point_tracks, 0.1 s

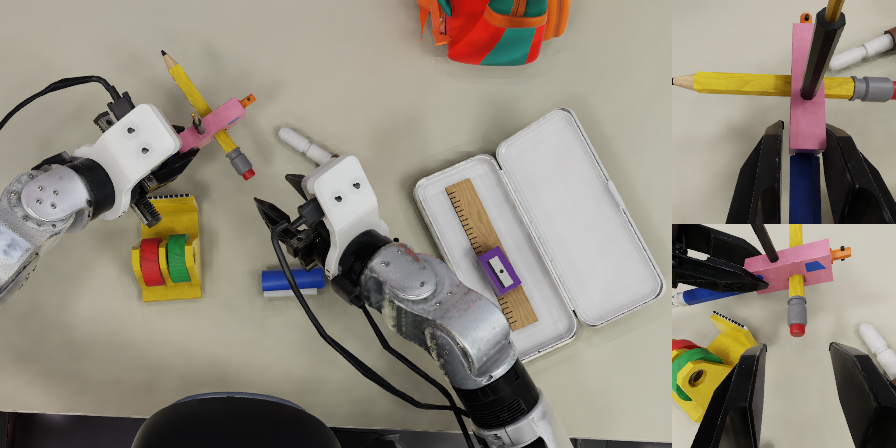R -52 -25 870, -68 -53 52, 73 -55 40, 32. L -142 -74 893, 59 -39 71, 58 82 -3, 17. Camera 913, 0 -28 -96
0: (370.7, 269.6, 0.809)
1: (256.7, 212.6, 0.860)
2: (300.3, 181.3, 0.881)
10: (83.3, 191.5, 0.808)
11: (194.8, 160.7, 0.892)
12: (172.1, 128.4, 0.893)

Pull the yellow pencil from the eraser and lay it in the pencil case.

0: (357.0, 261.6, 0.821)
1: (247.5, 202.5, 0.873)
2: (291.4, 172.9, 0.893)
10: (84.2, 190.6, 0.806)
11: (191.4, 152.0, 0.889)
12: (179.1, 134.5, 0.890)
